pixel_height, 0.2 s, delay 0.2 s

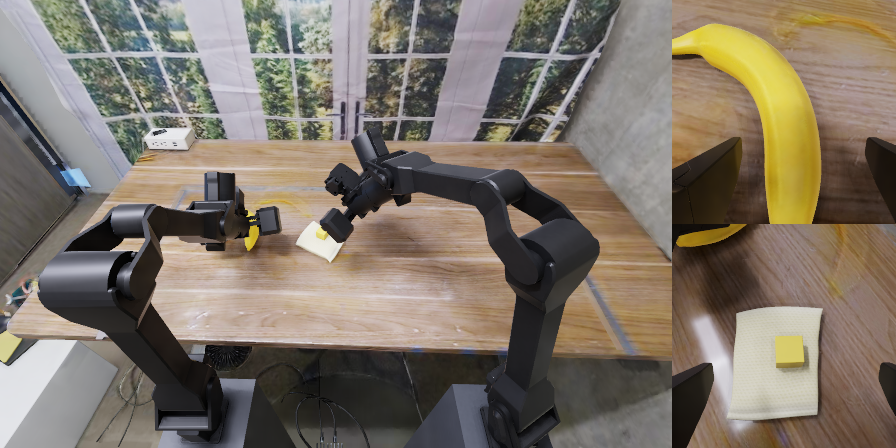R -8 518 515, -56 76 33, 51 0 86, 86. L -223 578 539, 4 73 68, 99 -13 8, 63. Camera 626, -1 73 68, 100 2 0

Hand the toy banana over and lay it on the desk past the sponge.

R336215108 L251231023501499500501
